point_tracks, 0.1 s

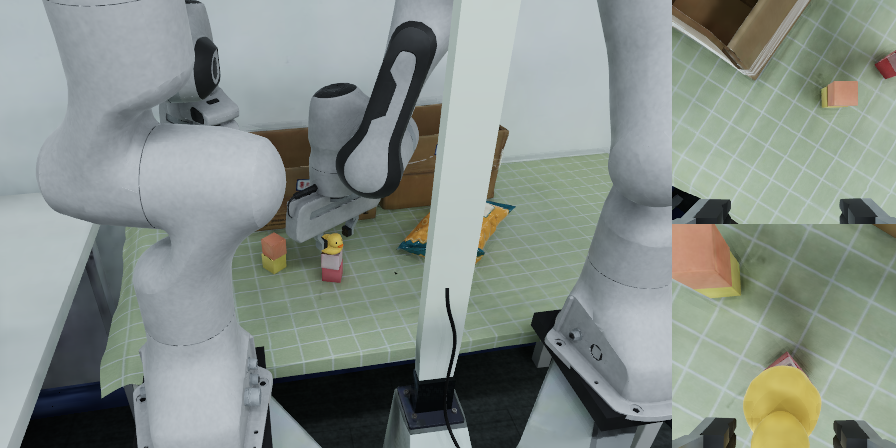R -2 23 1026, 0 83 55, 75 -36 55, 50. L -240 -102 995, -1 83 55, 72 39 -58, 55. Camera 691, 0 -83 -55
0: (334.9, 180.2, 0.960)
1: (320.6, 243.7, 1.007)
2: (348.8, 229.6, 1.045)
10: (194.1, 104.5, 0.928)
11: (215.4, 174.8, 0.973)
12: (191.3, 161.1, 1.016)

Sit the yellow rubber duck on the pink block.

0: (335.3, 162.7, 0.940)
1: (320.7, 228.5, 0.987)
2: (349.7, 214.5, 1.026)
10: (194.0, 104.5, 0.928)
11: (215.2, 174.7, 0.973)
12: (191.2, 161.1, 1.016)
